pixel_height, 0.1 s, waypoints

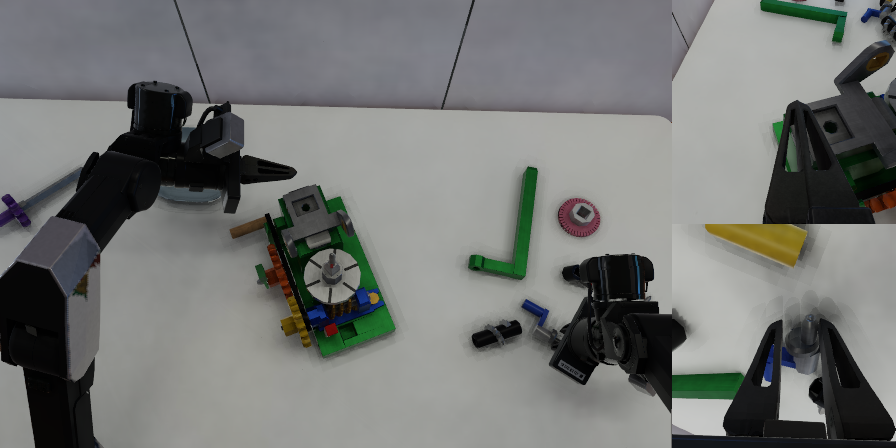R 323 873 176, -5 98 20, -53 15 -83, 24. L -68 739 374, 96 29 7, 7 -1 -100, 0. Camera 894, 0 93 38, 100 0 0

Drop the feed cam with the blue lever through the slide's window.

R560341016498499500496 L282170161502499500500
